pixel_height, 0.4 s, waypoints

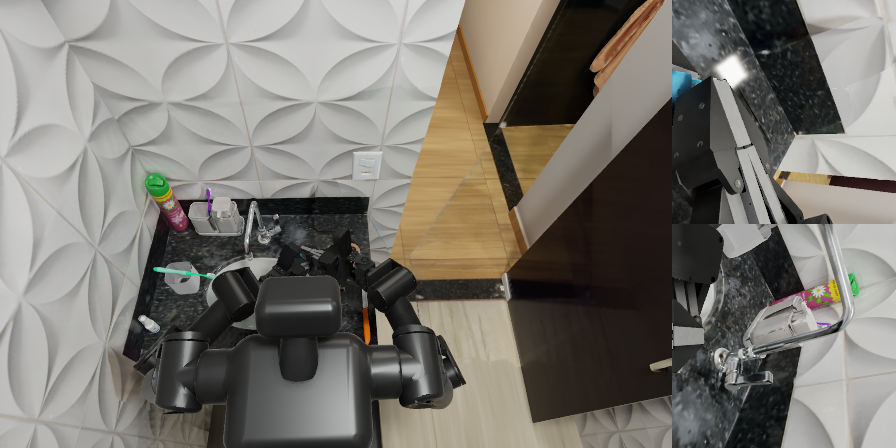R -70 1085 555, -82 31 48, 55 23 80, 0. L -72 1140 565, 47 50 73, 80 10 -58, 45. Camera 1223, 2 86 52, 100 -2 0

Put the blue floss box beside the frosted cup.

R305253133498499500500 L306257082500500500493
